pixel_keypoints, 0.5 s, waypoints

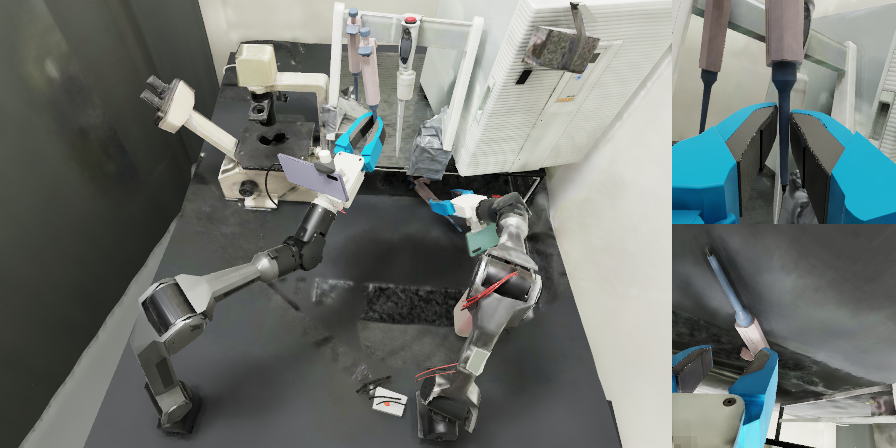R 309 -71 1168, -19 -12 98, -91 39 -13, 54. L 84 -217 863, 45 -87 20, 82 31 -48, 8. Camera 992, 3 -56 -83

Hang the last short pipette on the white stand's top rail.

R628469504619457504595474502 L517388542546321540538316528
